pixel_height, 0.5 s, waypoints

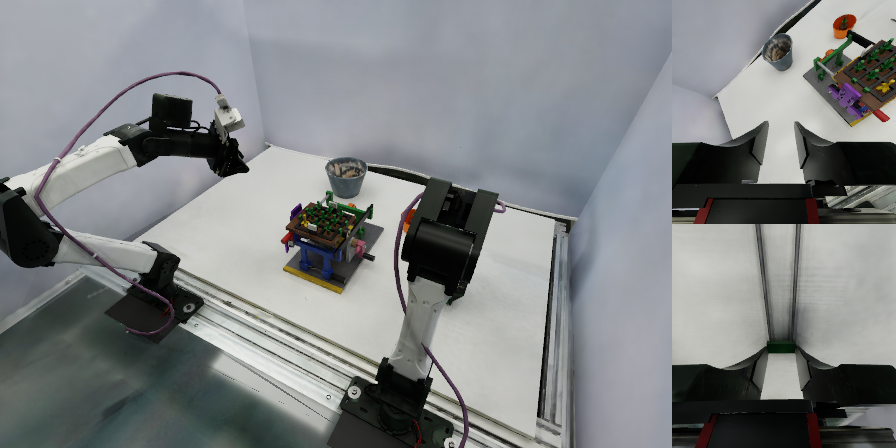R 253 674 550, 11 97 20, 87 0 -49, 43. L -242 429 781, 73 39 56, 46 33 -83, 43. Camera 692, -1 63 77, 100 1 0

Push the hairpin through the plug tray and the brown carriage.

R438276078496454502457 L260174223482475455502
